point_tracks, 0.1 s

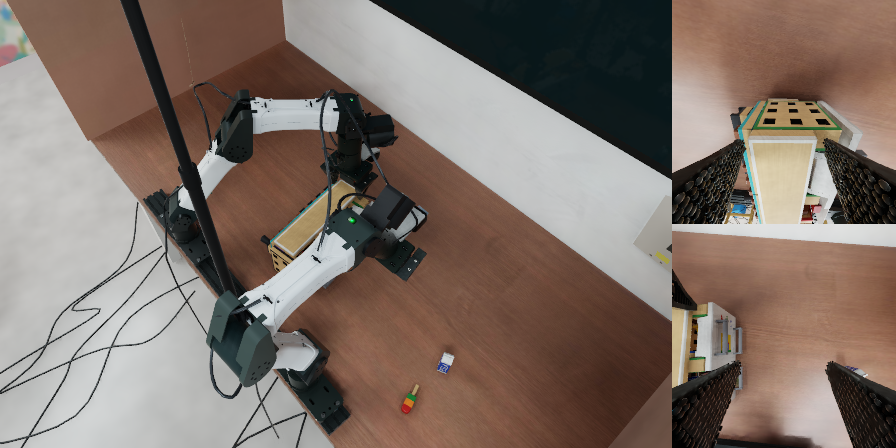R 128 53 992, 40 16 90, 71 57 -41, 90. L 32 -98 1227, 0 59 81, 78 51 -37, 84. Camera 1070, 0 -59 -81
0: (379.0, 242.6, 0.884)
1: (377.8, 234.3, 1.015)
2: (417.8, 265.4, 0.969)
10: (349.3, 153.3, 1.130)
11: (364.3, 195.8, 1.208)
12: (332.9, 176.6, 1.246)

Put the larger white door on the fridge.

0: (379.0, 242.6, 0.884)
1: (377.7, 234.2, 1.015)
2: (417.9, 265.5, 0.969)
10: (347.9, 155.9, 1.132)
11: (363.2, 198.2, 1.209)
12: (332.0, 179.0, 1.249)
